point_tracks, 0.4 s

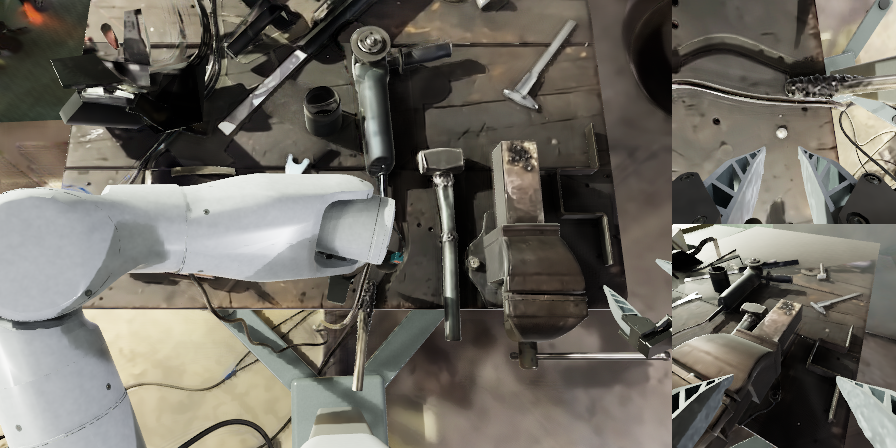R 402 73 689, -33 -56 76, 91 -41 10, 82. L 9 66 830, 0 25 97, -21 95 -25, 27. Camera 888, 0 -26 -97
0: (717.6, 345.3, 0.598)
1: (604.5, 295.0, 0.684)
2: (669.4, 263.0, 0.694)
10: (342.5, 249.9, 0.714)
11: (338.3, 279.3, 0.825)
12: (344.3, 251.4, 0.836)

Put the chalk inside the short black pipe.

10: (344.9, 250.0, 0.717)
11: (340.3, 279.6, 0.827)
12: (346.6, 251.5, 0.839)
